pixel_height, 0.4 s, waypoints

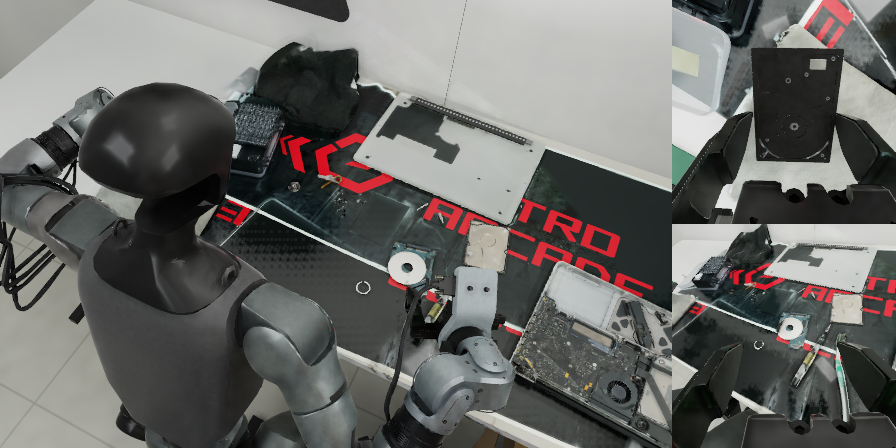R 146 704 371, -11 48 87, 98 20 1, 82. L -297 803 656, 42 91 -4, 13 -10 -99, 70. Camera 864, 0 82 57, 100 0 0

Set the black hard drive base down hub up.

R420267156526478530500 L222178107470508452489
